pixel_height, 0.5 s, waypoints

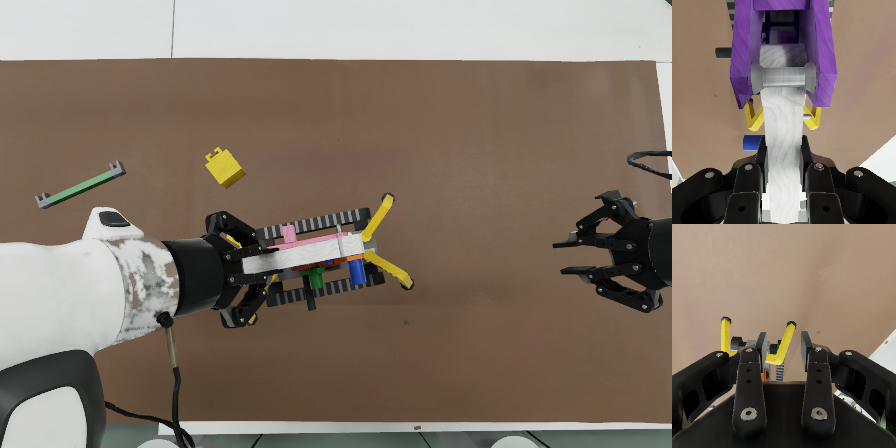R 330 486 9, -33 94 -3, 24 6 -97, 35. L -86 466 3, 49 86 12, -19 -3 98, 25. Camera 748, 0 99 11, 100 0 0

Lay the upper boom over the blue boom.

R568257262 L273260271493497526475
